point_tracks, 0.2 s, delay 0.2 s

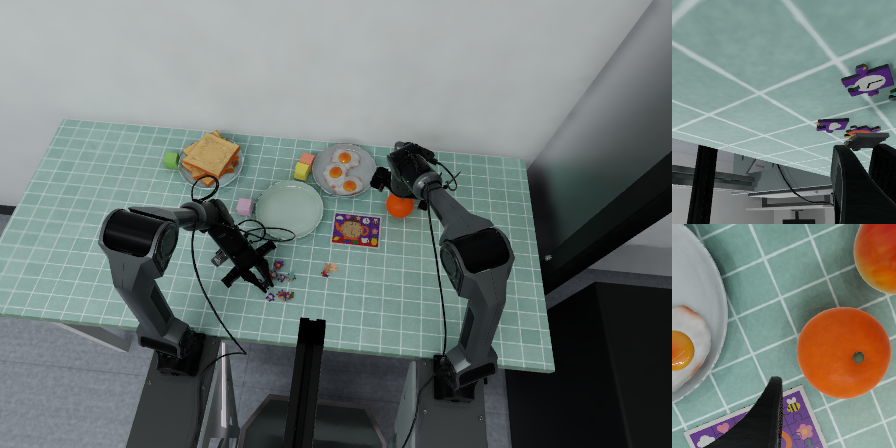R 165 -72 1032, 10 25 96, 88 43 -21, 99. L -170 146 986, 45 77 45, 70 -62 35, 14. Camera 979, 2 -46 -89
0: (404.2, 178.1, 0.917)
1: (380.2, 185.7, 1.045)
2: (423.4, 205.4, 1.020)
10: (237.2, 247.5, 0.932)
11: (270.7, 280.1, 0.992)
12: (259.9, 289.6, 0.980)

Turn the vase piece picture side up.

0: (404.3, 178.1, 0.917)
1: (380.2, 185.6, 1.045)
2: (423.7, 205.4, 1.020)
10: (236.7, 245.7, 0.926)
11: (270.2, 278.7, 0.985)
12: (259.8, 287.8, 0.974)
